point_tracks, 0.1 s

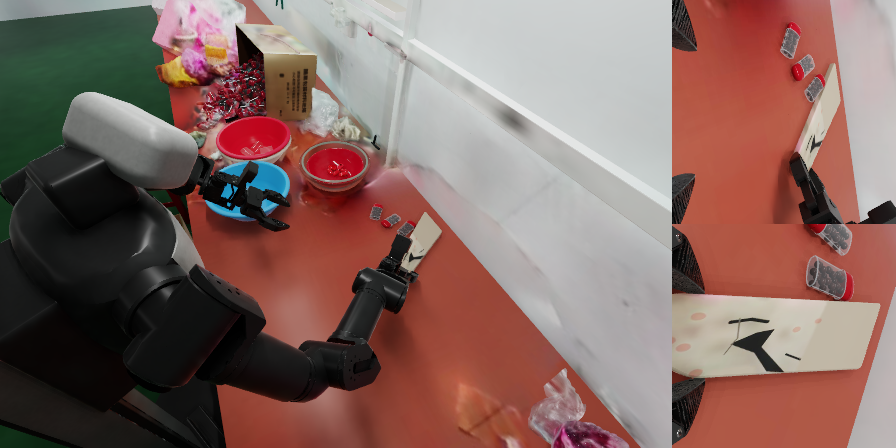R 230 151 1156, 42 1 91, 82 42 -38, 67. L -145 -23 1097, 83 33 45, 8 73 -67, 91. Camera 966, 0 -68 -73
0: (393.9, 272.4, 1.047)
1: (391.8, 262.1, 1.173)
2: (414.6, 274.0, 1.140)
10: (257.1, 204.0, 1.043)
11: (291.2, 229.8, 1.060)
12: (291.6, 205.2, 1.135)

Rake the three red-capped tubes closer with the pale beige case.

0: (399.1, 271.2, 1.049)
1: (395.0, 261.5, 1.173)
2: (414.8, 269.2, 1.151)
10: (257.1, 204.0, 1.043)
11: (291.2, 229.9, 1.059)
12: (291.6, 205.2, 1.135)
